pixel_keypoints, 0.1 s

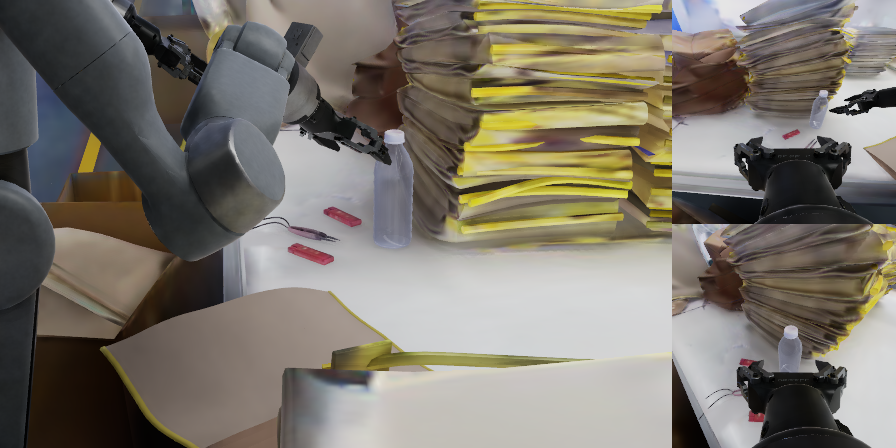R 42 -102 1442, 51 35 78, 76 25 -61, 96. L -182 -221 1550, 82 48 33, 17 35 -92, 102. Camera 603, 0 -93 -37

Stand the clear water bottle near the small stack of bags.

R502364522515403519572426522 L322234500389306501385282499
